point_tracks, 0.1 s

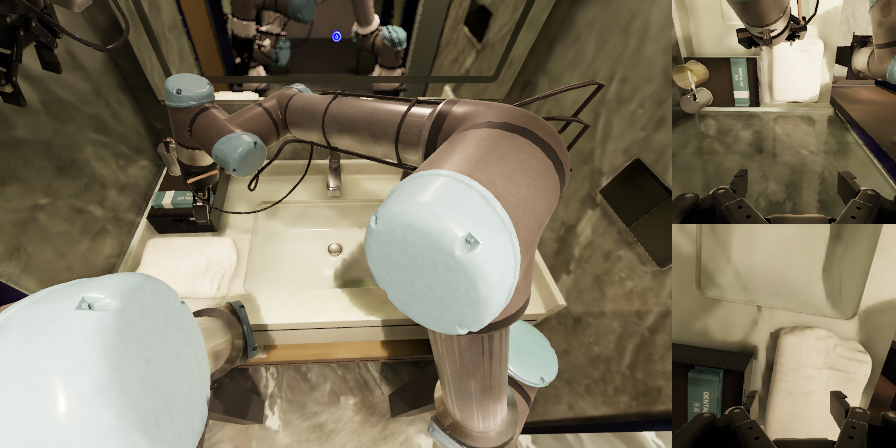R -323 -33 710, -26 62 74, 21 79 -58, 72. L -439 -200 422, -39 56 73, 5 80 -59, 88. Camera 751, 2 -60 -80
0: (200.4, 174.3, 0.621)
1: (205.7, 196.8, 0.737)
2: (203.7, 225.4, 0.683)
10: (-2.0, -6.7, 0.334)
11: (13.1, 108.1, 0.390)
12: (55.3, 69.4, 0.453)

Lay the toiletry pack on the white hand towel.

0: (195.2, 167.8, 0.640)
1: (201.7, 190.5, 0.756)
2: (198.2, 217.9, 0.703)
10: (-1.7, -6.5, 0.335)
11: (13.3, 108.1, 0.390)
12: (55.4, 69.6, 0.454)
